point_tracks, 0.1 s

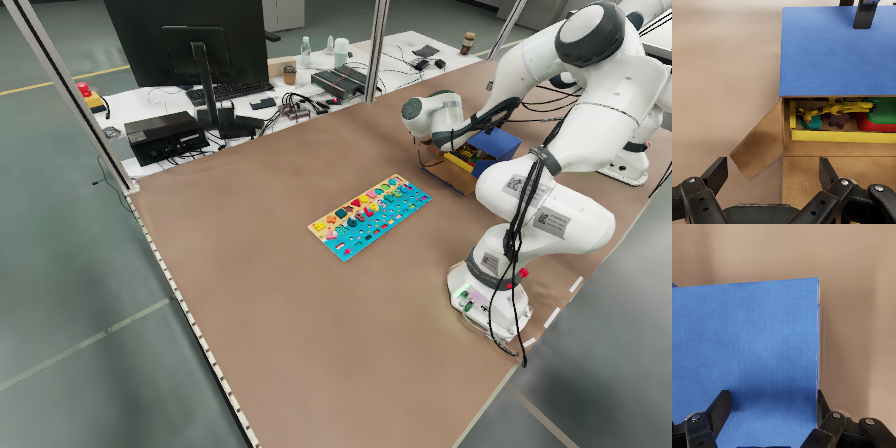R 639 -377 1251, -24 75 62, 71 -30 64, 80. L 406 -319 1237, 50 10 86, 66 59 -46, 88. Camera 752, 8 -66 -75
0: (508.6, 103.3, 1.178)
1: (486.5, 133.6, 1.219)
2: (495.9, 131.1, 1.283)
10: (428.6, 135.1, 1.134)
11: (446.7, 152.0, 1.212)
12: (425.2, 139.4, 1.262)

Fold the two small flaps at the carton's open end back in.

0: (508.3, 104.5, 1.181)
1: (486.5, 134.7, 1.223)
2: (495.8, 132.1, 1.287)
10: (436.1, 139.9, 1.118)
11: (454.0, 156.6, 1.197)
12: (431.8, 143.9, 1.246)
